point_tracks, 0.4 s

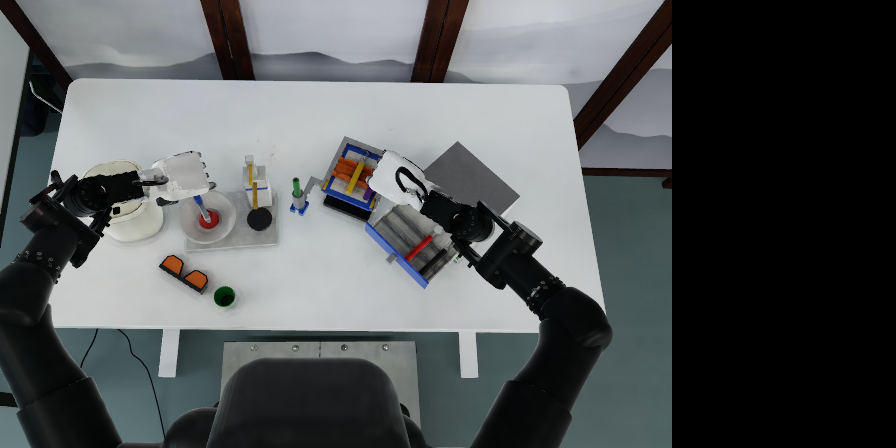R 105 -70 1133, -16 30 94, -83 -55 4, 20, tips -55 127 175, -62 173 194, -61 125 142, -81 131 131, -100 135 121. L -289 -60 1113, -1 36 93, 92 -37 15, 63, tips 43 97 194, 49 185 206, 49 121 147, 71 121 140, 92 120 134. Camera 1165, 1 -36 -93
0: (403.7, 166.2, 1.020)
1: (396.0, 195.0, 1.132)
2: (379.5, 184.3, 1.134)
3: (-0.055, 0.127, 0.175)
4: (-0.062, 0.173, 0.194)
5: (-0.061, 0.125, 0.142)
6: (-0.081, 0.131, 0.131)
7: (-0.100, 0.135, 0.121)
10: (176.3, 166.7, 1.001)
11: (211.7, 186.7, 1.120)
12: (172.0, 201.9, 1.107)
13: (0.043, 0.097, 0.194)
14: (0.049, 0.185, 0.206)
15: (0.049, 0.121, 0.147)
16: (0.071, 0.121, 0.140)
17: (0.092, 0.120, 0.134)

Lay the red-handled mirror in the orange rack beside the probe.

0: (423.9, 196.6, 1.010)
1: (418.7, 227.2, 1.118)
2: (401.4, 212.5, 1.126)
4: (-0.062, 0.172, 0.193)
10: (176.2, 166.6, 1.001)
11: (212.4, 186.4, 1.120)
12: (171.4, 202.1, 1.107)
14: (0.050, 0.184, 0.206)
